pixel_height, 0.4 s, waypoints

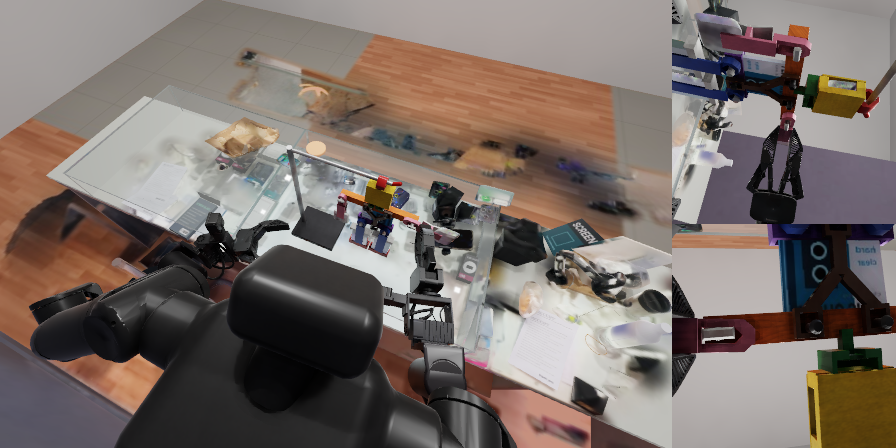R 225 642 354, 12 1 99, 6 -100 0, 24. L -127 720 369, 99 -10 6, 4 -17 -98, 103. Camera 894, 0 86 51, 100 0 0

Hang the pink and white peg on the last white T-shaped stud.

R422235234521499541476 L293241174500500500500
